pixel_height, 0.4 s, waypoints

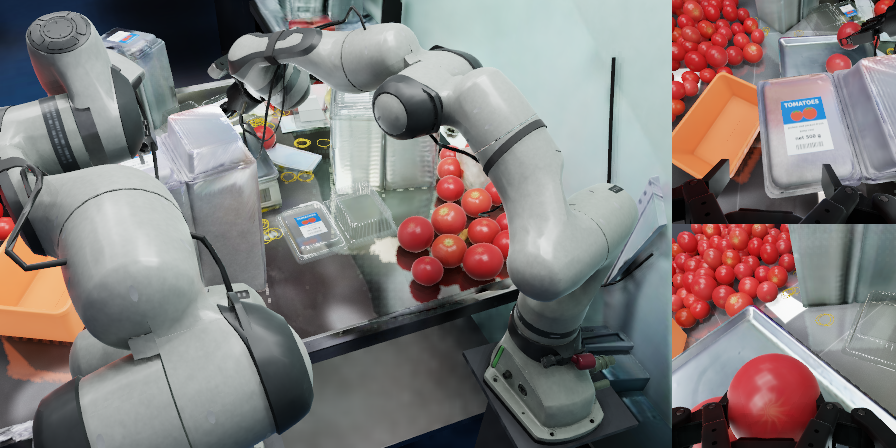R -315 841 1262, -73 68 8, 30 21 93, 67. L -369 617 817, -15 87 46, 96 1 29, 88. Camera 1007, 0 68 74, 100 0 0

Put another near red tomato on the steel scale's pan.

R201132144500500500460
